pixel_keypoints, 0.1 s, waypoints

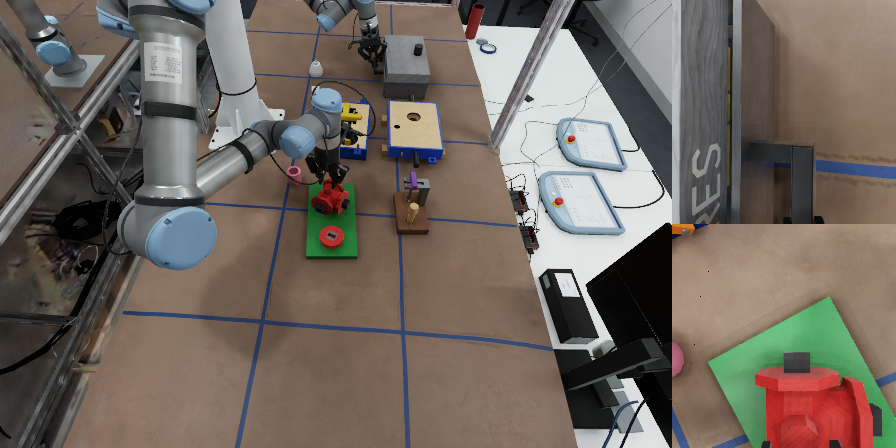R -27 -131 1144, 0 58 82, 89 37 -26, 42. L 179 -739 1654, 22 57 79, -97 10 20, 17. Camera 986, 1 -58 -82

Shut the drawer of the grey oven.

R491398500484435499499443501 L535223499533263500544260498
